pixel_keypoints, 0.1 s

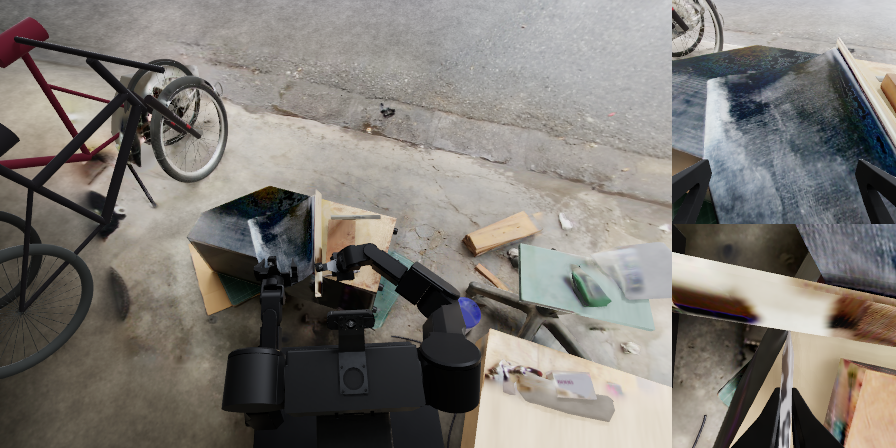R -4 183 1301, -35 43 83, -18 -90 40, 7. L -205 134 1264, -1 -62 78, 100 -2 0, 99. Camera 1225, -1 -52 -85

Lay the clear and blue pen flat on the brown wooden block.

R512548471500568476499561473 L439594500459555500427556500
